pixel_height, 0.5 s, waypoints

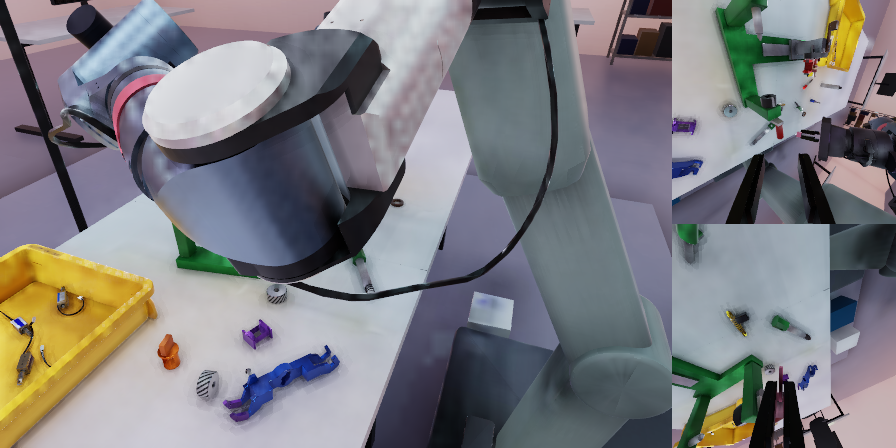R 16 380 726, -1 91 -40, 71 -28 -65, 3. L -135 290 592, 27 75 61, 22 -66 72, 33. Camera 538, 0 54 84, 100 1 0

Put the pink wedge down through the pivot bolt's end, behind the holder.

R315152237469508499497 L266137290502514468497
